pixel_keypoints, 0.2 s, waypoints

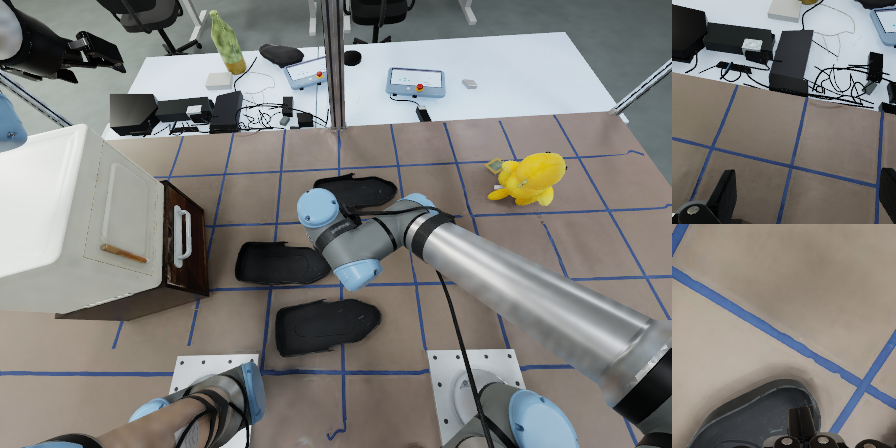R -17 93 709, 5 41 91, 55 75 -37, 3. L -458 -293 453, -13 -29 95, 97 -25 6, 88. Camera 798, -5 -41 -91

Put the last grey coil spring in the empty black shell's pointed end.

R469538555474552544476558549 L197235500293266500237283500
